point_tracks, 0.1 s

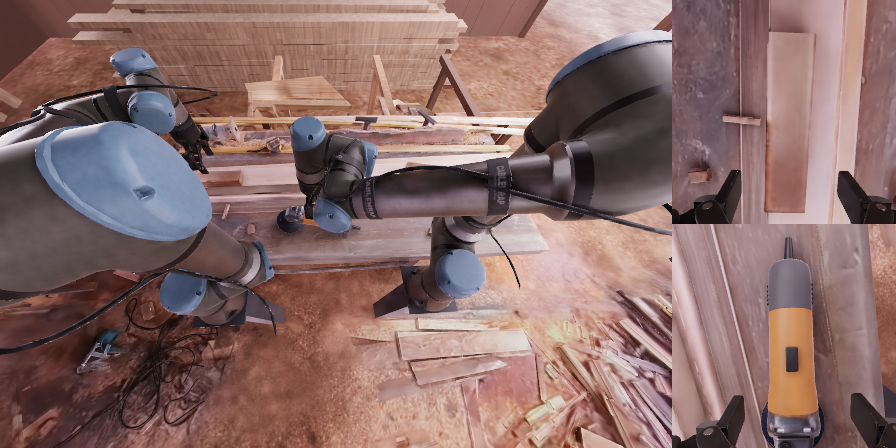R -72 -58 726, -2 46 89, -12 88 -46, 88. L -443 -209 735, -2 46 89, -7 -89 45, 80. Camera 762, 2 -46 -89
0: (312.1, 185.3, 0.620)
1: (317.3, 194.3, 0.751)
2: (312.3, 220.9, 0.702)
10: (187.0, 134.8, 0.628)
11: (210.9, 153.0, 0.758)
12: (204.9, 174.9, 0.712)

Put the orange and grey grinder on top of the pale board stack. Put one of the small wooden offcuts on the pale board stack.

0: (312.1, 185.8, 0.622)
1: (317.4, 194.6, 0.753)
2: (312.3, 221.2, 0.704)
10: (187.1, 134.8, 0.628)
11: (210.8, 153.0, 0.758)
12: (204.9, 174.8, 0.713)
